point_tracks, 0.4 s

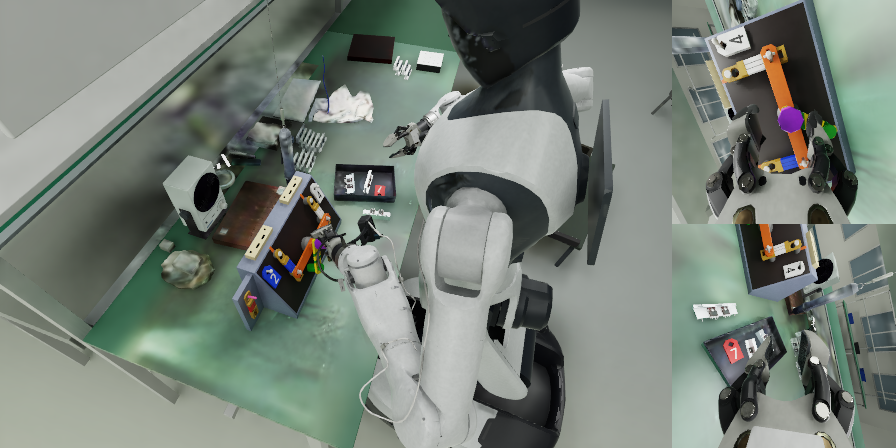R 170 -234 1193, -85 53 1, -50 -79 -37, 36. L -34 49 1048, -42 -23 88, 34 86 39, 62. Camera 995, 0 -62 -79
0: (420.7, 130.9, 1.192)
1: (392.9, 158.4, 1.204)
2: (385.1, 143.5, 1.183)
10: (342.7, 254.5, 0.943)
11: (329.1, 253.4, 1.064)
12: (318.9, 229.2, 1.032)

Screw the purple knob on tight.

0: (420.7, 130.9, 1.192)
1: (392.9, 158.5, 1.204)
2: (385.0, 143.4, 1.183)
10: (346.3, 261.9, 0.954)
11: (331.7, 252.3, 1.074)
12: (317.6, 233.9, 1.026)
